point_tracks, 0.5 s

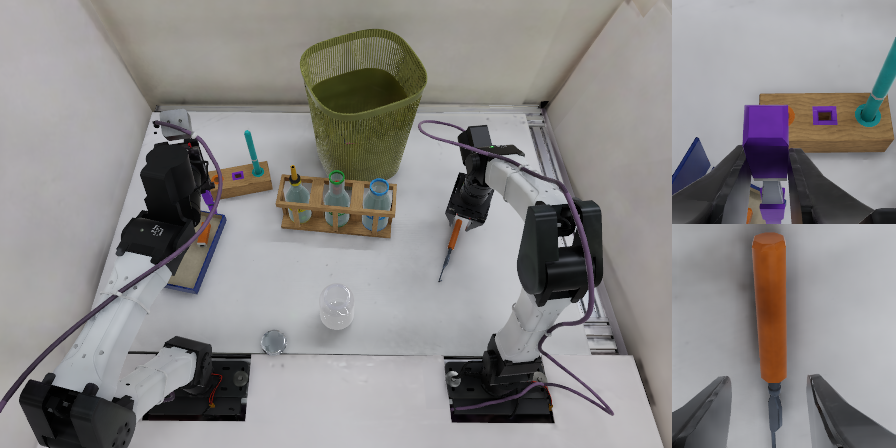R 291 -5 1011, 9 32 94, 92 33 -20, 34. L -275 -119 817, -21 -70 68, 98 -19 11, 15. Camera 940, -1 -50 -87
0: (471.0, 203.3, 0.897)
1: (449.3, 218.2, 1.016)
2: (471.9, 225.9, 1.005)
10: (189.0, 203.1, 0.735)
11: (199.5, 159.3, 0.819)
12: (181.0, 162.5, 0.815)

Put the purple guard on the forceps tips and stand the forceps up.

0: (471.3, 203.4, 0.897)
1: (449.6, 218.3, 1.016)
2: (472.2, 226.0, 1.005)
10: (196.8, 177.3, 0.752)
11: (202.9, 138.1, 0.836)
12: (192.4, 140.0, 0.835)
